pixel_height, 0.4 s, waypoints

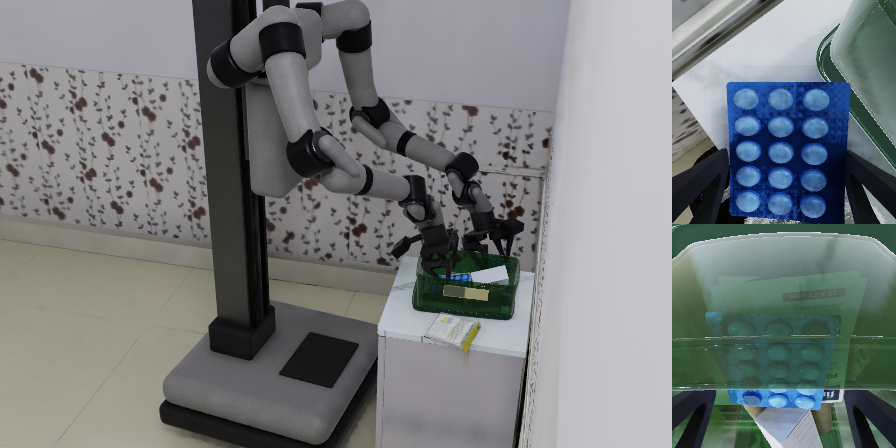R 261 1020 1655, 34 94 -9, 27 0 96, 82. L 391 1053 1761, 28 90 -33, -78 1 -63, 72. Base. Camera 1091, 0 47 88, 100 0 0

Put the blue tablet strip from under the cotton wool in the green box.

R449257131502502497500 L489246083497522499496 B500500501
